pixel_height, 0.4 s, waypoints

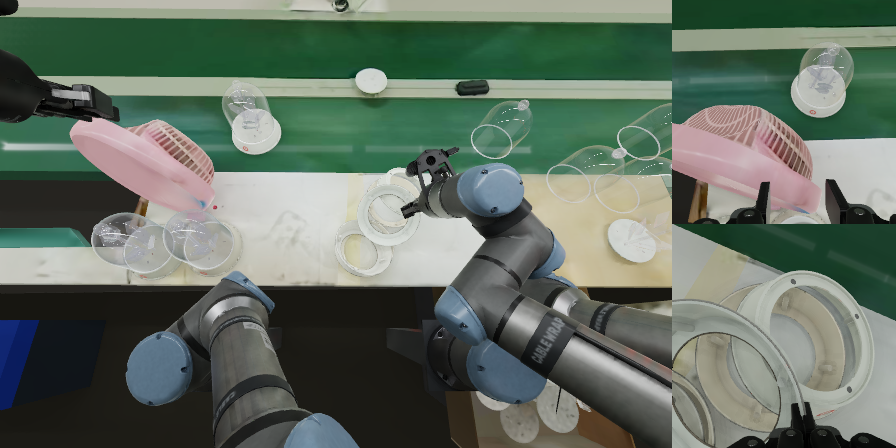R 207 640 277, -5 94 33, 91 -9 40, 3. L -359 345 298, 2 88 48, 100 -1 -2, 40. Camera 758, 1 94 33, 100 -1 0

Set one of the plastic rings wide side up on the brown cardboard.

R429185221501500500497 L098113413500500500499
